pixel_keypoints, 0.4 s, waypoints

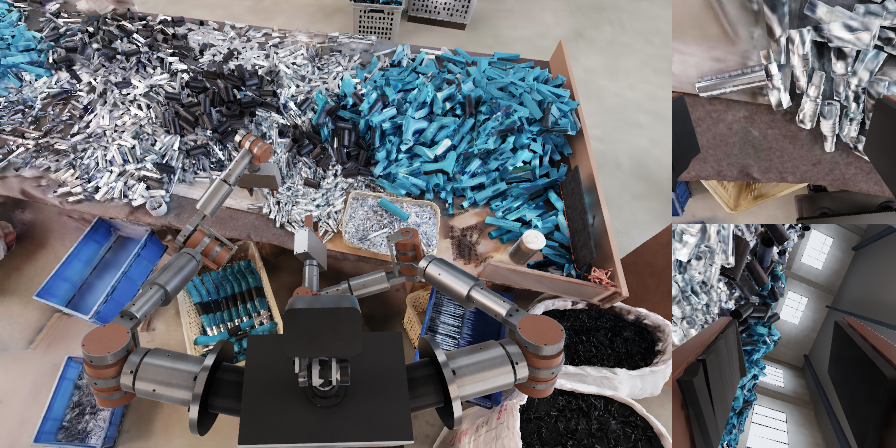R -78 -6 1257, -2 -86 52, -37 -48 -80, 37. L -254 -110 1352, 2 46 89, 99 8 -7, 71. Camera 1222, 0 -51 -86

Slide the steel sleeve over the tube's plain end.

R476547500481503503472489497 L406429516426470501411444527
